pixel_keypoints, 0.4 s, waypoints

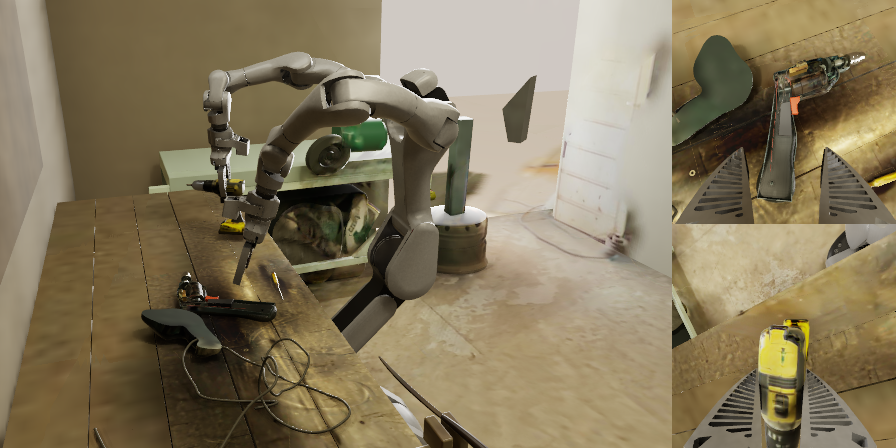R -400 -129 2191, -3 82 57, -8 56 -82, 56. L -262 133 1677, -31 89 34, 5 -34 94, 99. Base. Camera 829, 0 -94 -34

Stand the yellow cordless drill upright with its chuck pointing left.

R382407484380448474382456490 L417515500410557502402586498 B500500500
